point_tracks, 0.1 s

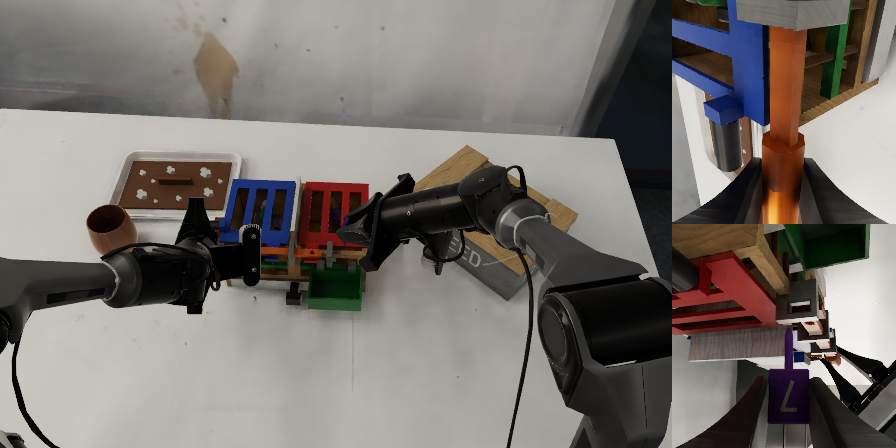R 21 6 826, -74 16 66, -37 72 -59, 21. L -204 38 881, -13 -9 99, -4 100 9, 19. Camera 821, 0 -64 -77
0: (420.4, 214.3, 0.747)
1: (355.7, 218.2, 0.839)
2: (345.5, 239.1, 0.814)
10: (192.9, 261.4, 0.762)
11: (201.9, 261.5, 0.883)
12: (202.4, 236.3, 0.879)

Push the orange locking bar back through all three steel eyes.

0: (420.4, 214.1, 0.747)
1: (353.1, 223.2, 0.832)
2: (348.2, 233.4, 0.821)
10: (197.8, 261.3, 0.761)
11: (206.6, 255.3, 0.881)
12: (206.7, 242.2, 0.879)
